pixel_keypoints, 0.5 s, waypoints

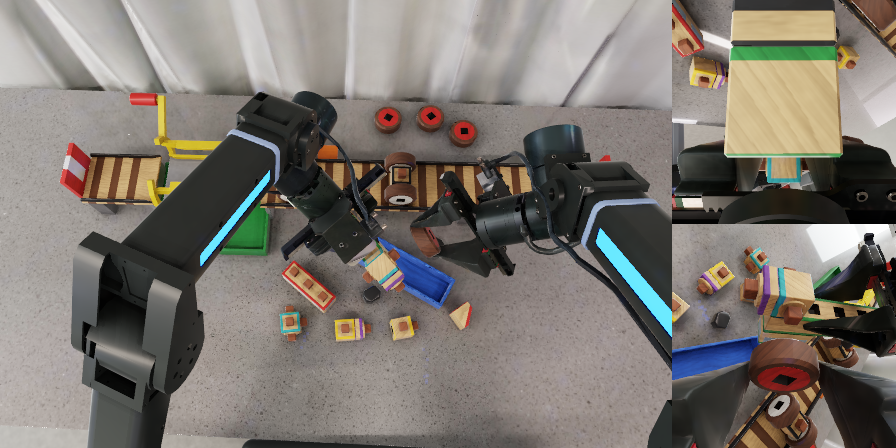R 124 18 663, -71 18 68, -57 -71 -40, 51. L 39 28 689, 57 58 58, 75 -65 -10, 31. Camera 845, -1 -33 -94

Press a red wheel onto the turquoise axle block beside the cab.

R669509490589544476578519501 L476452500534523502523536498
